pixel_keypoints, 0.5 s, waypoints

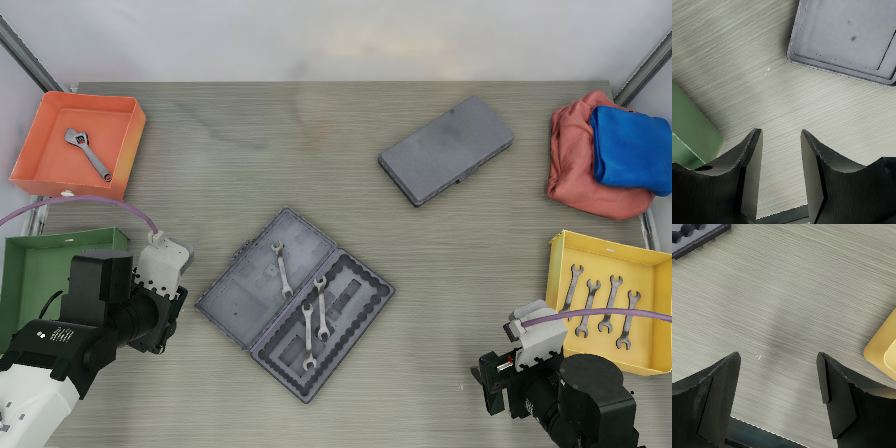R 233 195 703, -28 -39 88, 93 -35 14, 61. L -266 148 762, 17 -5 98, 91 40 -13, 31. Camera 863, 0 -37 -93

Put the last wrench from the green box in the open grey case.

R719799500636722500689687501 L134638517216654496209611505
